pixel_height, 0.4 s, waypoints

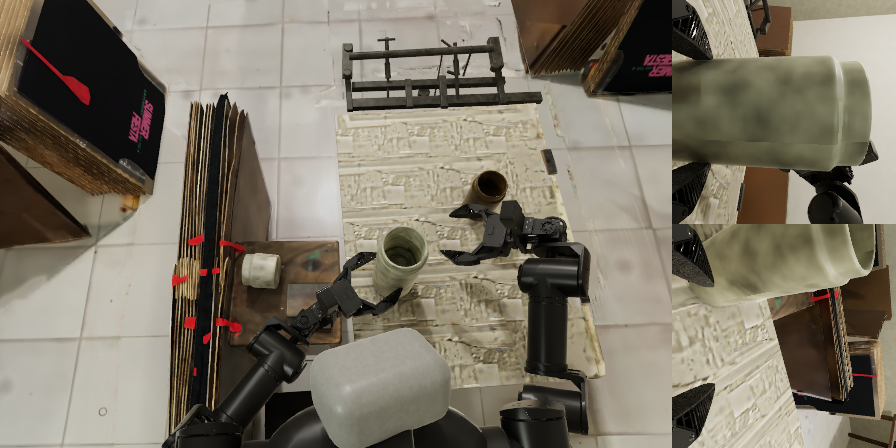R 254 1127 430, -80 55 26, 30 0 95, 92. L 135 1148 347, 84 -1 54, 54 0 -84, 92. Camera 1258, 0 93 37, 100 0 0

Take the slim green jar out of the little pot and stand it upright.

R436234125500500500500 L394268109500500500500
